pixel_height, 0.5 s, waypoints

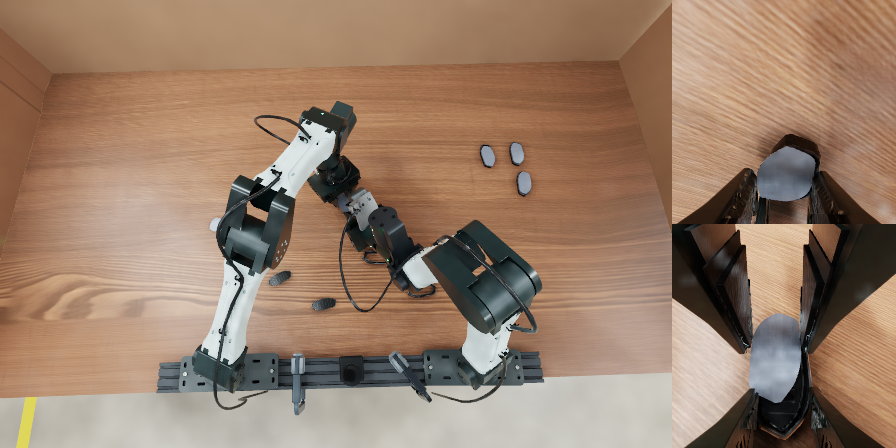R 6 888 330, -49 52 69, 81 0 58, 30. L -21 876 360, 17 96 -21, 81 -2 58, 25. Camera 903, -4 95 32, 100 4 0

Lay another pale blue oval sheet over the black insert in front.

R352214011500498500495 L342197030501500499495
